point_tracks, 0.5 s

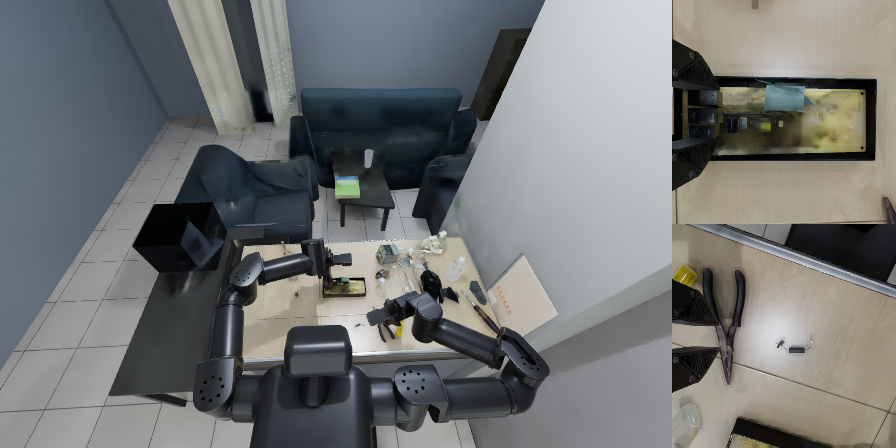R 198 386 1110, -15 49 86, -35 -84 42, 19. L -31 279 1268, 15 64 75, 3 76 -65, 43. Camera 1208, -1 -64 -77
0: (393.9, 311.7, 1.007)
1: (386.3, 322.6, 1.102)
2: (382.3, 313.2, 1.118)
10: (324.8, 270.3, 1.178)
11: (329.6, 289.6, 1.247)
12: (329.4, 277.6, 1.288)

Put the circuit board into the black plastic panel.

0: (393.9, 311.7, 1.007)
1: (386.4, 322.7, 1.102)
2: (382.2, 313.0, 1.119)
10: (324.9, 270.5, 1.178)
11: (329.6, 291.3, 1.242)
12: (329.5, 276.6, 1.293)
